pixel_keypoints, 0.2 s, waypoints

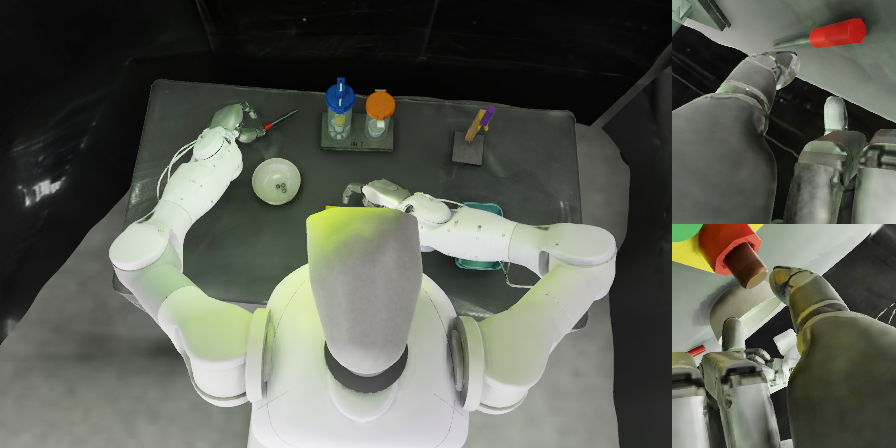R 33 -34 1265, -65 31 69, 14 95 -29, 35, tips -49 -72 199, -46 -116 199, -25 -78 96, -5 -81 91, 14 -87 81. L -210 -267 1364, 46 -5 89, -57 -78 25, 32, tips -47 75 196, -47 116 197, -26 76 99, -5 79 94, 13 84 83. Camera 1285, 1 -29 -96

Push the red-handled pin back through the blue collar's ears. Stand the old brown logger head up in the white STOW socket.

R548454500512462501515497499t500500500i500500500m500500500 L391343506415345506424362507t500499500i500500500
